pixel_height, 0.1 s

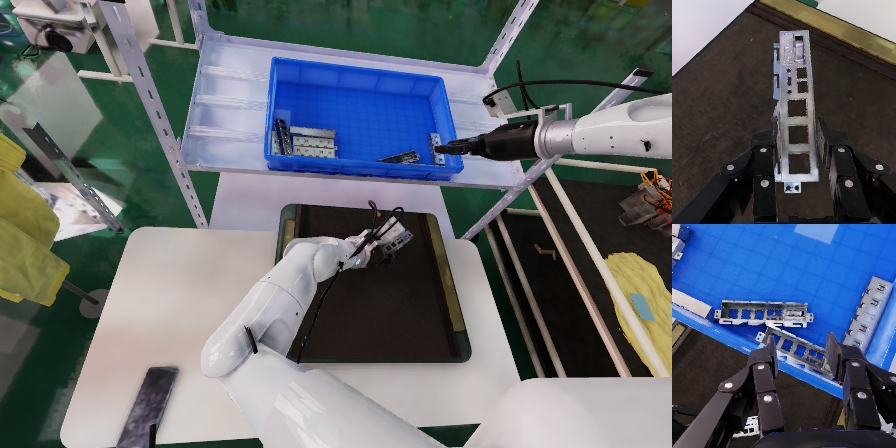R 356 501 570, -38 72 58, 86 3 51, 37. L 285 784 423, 59 66 45, 60 1 -80, 27. Camera 938, 13 84 53, 99 -16 0

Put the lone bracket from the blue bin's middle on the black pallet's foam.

R442150420498502496499 L392256134499500499473
